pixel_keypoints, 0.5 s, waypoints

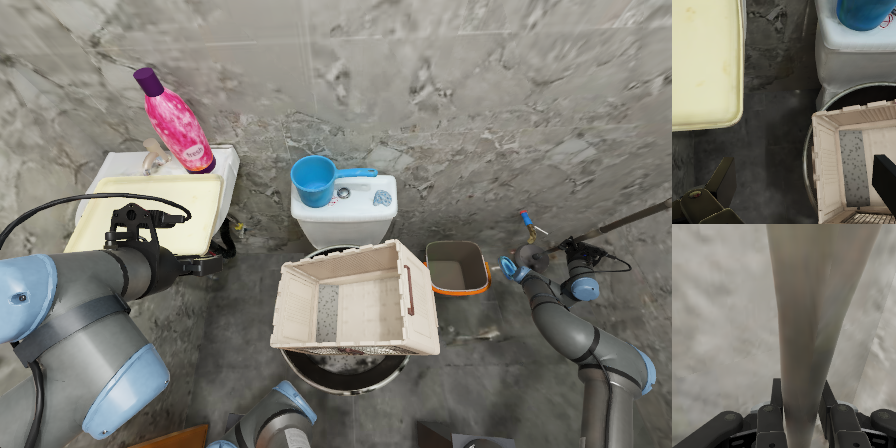R 1041 71 1201, 47 -56 68, 88 37 -30, 25. L -277 71 556, 8 0 100, 100 2 -8, 87. Camera 1538, -3 -49 -87

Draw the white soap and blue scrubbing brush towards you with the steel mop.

R727564508719532504724534512
